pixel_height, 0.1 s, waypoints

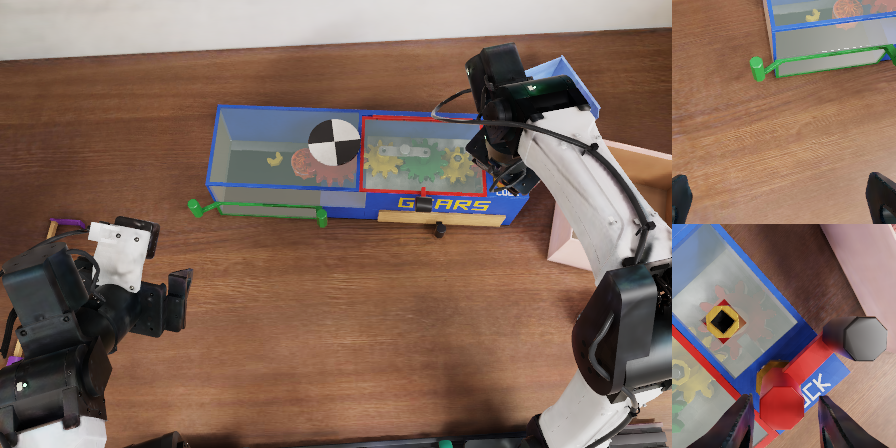R 242 725 375, 27 94 22, 70 -3 -71, 33. L -238 670 207, 15 72 68, 98 -1 -20, 85. Camera 885, -1 93 37, 100 1 0

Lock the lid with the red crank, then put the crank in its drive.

R510169158504499500501 L154271215500500499501
